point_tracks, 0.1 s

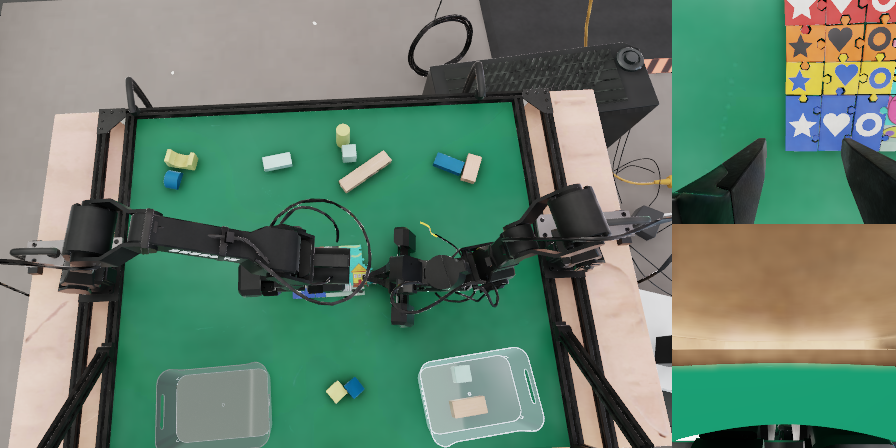R 65 108 971, -90 7 44, -7 95 -29, 0. L -77 117 935, 1 30 95, 100 -5 0, 40. Camera 971, -1 -29 -96
0: (427.8, 276.7, 0.918)
1: (369.0, 273.1, 0.974)
2: (368.5, 283.1, 0.968)
10: (289.1, 272.0, 0.820)
11: (311.3, 284.1, 0.935)
12: (280.2, 285.8, 0.935)

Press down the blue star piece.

0: (428.6, 276.5, 0.922)
1: (370.5, 273.2, 0.979)
2: (370.1, 283.1, 0.974)
10: (289.1, 272.1, 0.820)
11: (311.4, 284.1, 0.935)
12: (280.1, 285.8, 0.935)
